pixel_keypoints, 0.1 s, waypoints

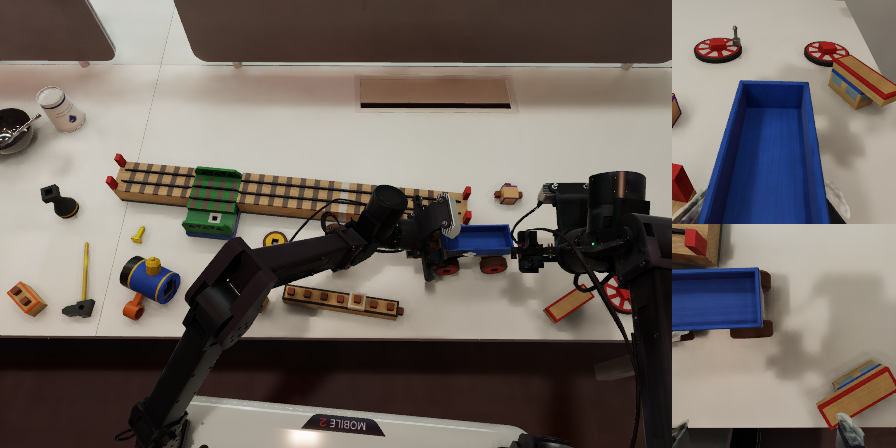R 340 48 726, 0 10 99, 100 0 0, 66. L 233 31 857, 95 10 28, 5 89 -46, 52. Camera 878, 0 -44 -90

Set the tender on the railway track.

R751540500683545500739543500 L554457407620479416618456395
